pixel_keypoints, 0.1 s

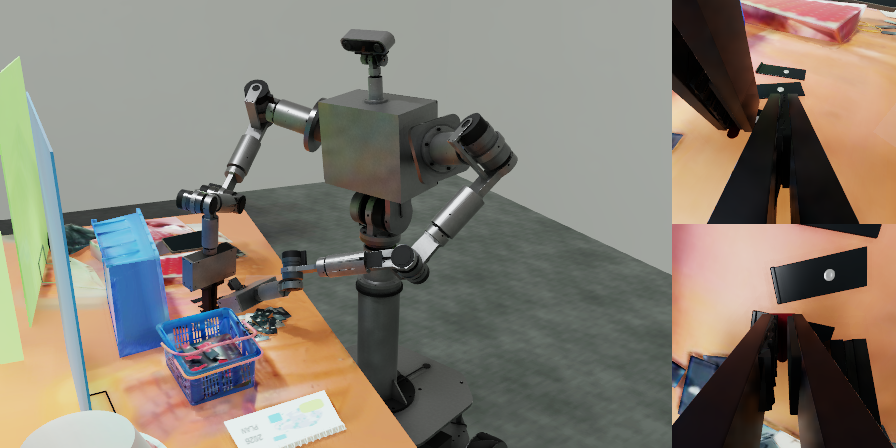R -340 219 1799, -9 90 42, 68 -26 69, 7. L -307 211 1815, -69 21 69, 63 -29 72, 0. Base. Camera 840, 0 -94 -34

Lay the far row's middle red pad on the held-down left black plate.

R375564501371624502377621499 L414607500 B500500500
